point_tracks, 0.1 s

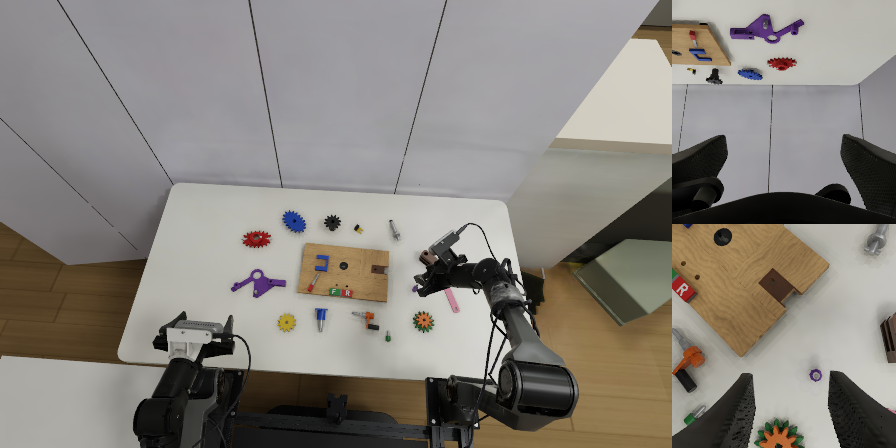R 232 131 987, -43 10 90, 77 -48 42, 41. L -286 211 833, 6 -52 85, -100 -6 4, 100. Camera 1091, 1 -49 -87
0: (457.3, 275.1, 0.879)
1: (416.6, 280.4, 0.974)
2: (432.1, 267.9, 1.000)
10: (184.6, 364.9, 0.731)
11: (180.0, 317.4, 0.835)
12: (233.3, 321.3, 0.831)

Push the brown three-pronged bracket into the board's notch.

0: (457.6, 264.6, 0.900)
1: (420.5, 276.5, 0.995)
2: (435.1, 264.0, 1.021)
